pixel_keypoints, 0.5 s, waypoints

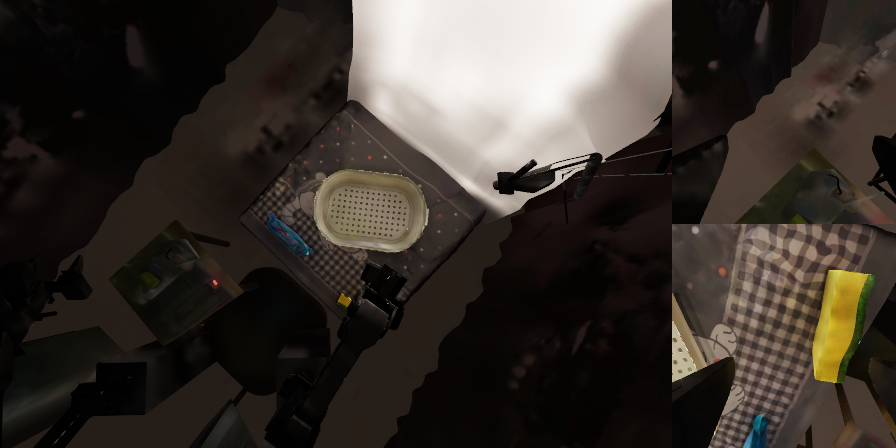R 65 184 964, 2 3 100, -39 92 -2, 80. L -599 79 845, 0 -68 74, 100 0 -1, 86. Camera 1119, 0 -12 -99

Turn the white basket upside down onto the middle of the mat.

R535581565535523533531571567 L192623500249554500200554500
